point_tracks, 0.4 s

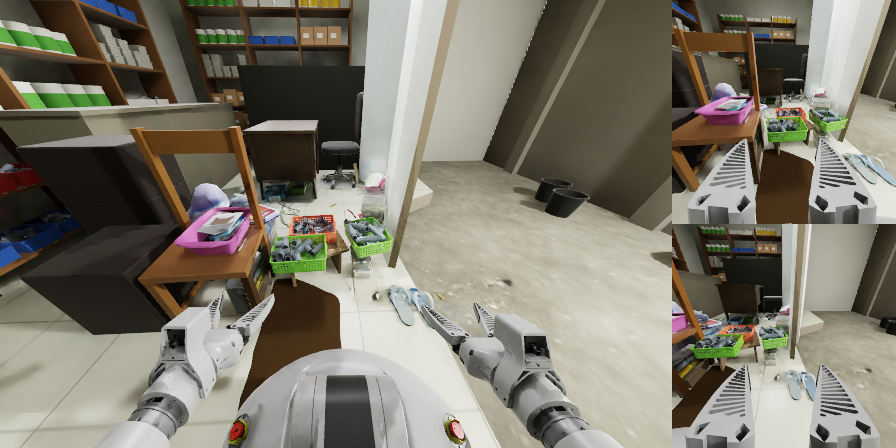R 287 211 486, 1 -20 98, 100 -1 -1, 119. L -226 189 488, 2 -25 97, 100 0 -2, 119. Base. Camera 759, 0 -84 -55
0: (486.2, 347.2, 0.368)
1: (422.3, 308.2, 0.486)
2: (478.2, 307.8, 0.485)
10: (217.0, 338.3, 0.372)
11: (273.7, 299.2, 0.486)
12: (219.2, 299.0, 0.489)
base: (0.000, 0.000, 0.000)

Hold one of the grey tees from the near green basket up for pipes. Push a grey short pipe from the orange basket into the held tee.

10: (217.0, 338.3, 0.372)
11: (273.6, 299.3, 0.486)
12: (219.2, 299.0, 0.489)
base: (0.019, 0.006, -0.012)
